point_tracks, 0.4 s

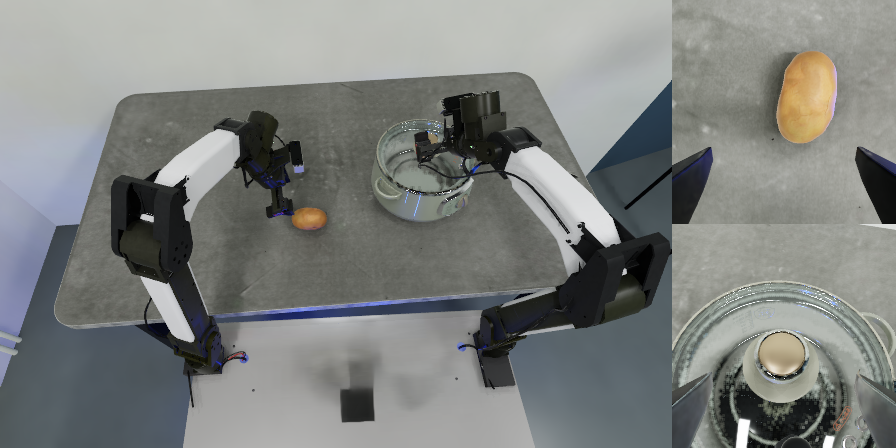R 227 -182 832, -18 -25 95, 97 -23 13, 88. L -113 -65 895, 32 39 86, 16 87 -46, 88. Camera 845, 0 -52 -86
0: (468.2, 142.9, 0.718)
1: (416.9, 145.5, 0.826)
2: (462.9, 135.7, 0.839)
10: (263.3, 169.7, 0.791)
11: (290.3, 216.0, 0.870)
12: (285.8, 177.3, 0.919)

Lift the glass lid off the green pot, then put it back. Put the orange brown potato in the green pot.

0: (464.0, 139.2, 0.726)
1: (413.4, 143.7, 0.833)
2: (458.8, 133.8, 0.848)
10: (270.3, 164.4, 0.798)
11: (292.0, 214.6, 0.871)
12: (291.4, 177.1, 0.926)
